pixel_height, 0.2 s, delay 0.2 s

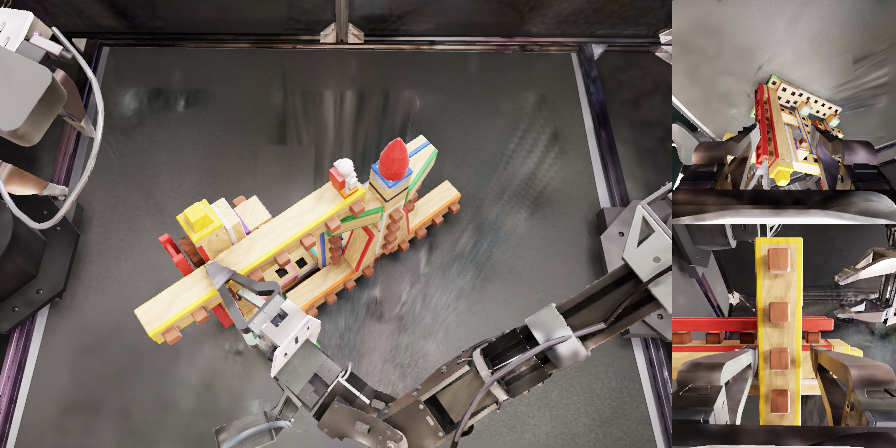R -113 502 167, -78 -2 62, 1 -100 -1, 40. L -238 412 251, 31 95 3, 38 -15 91, 50. Camera 729, 0 91 41, 100 0 0

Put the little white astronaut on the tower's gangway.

R220279227500500500499 L044179288483459499501
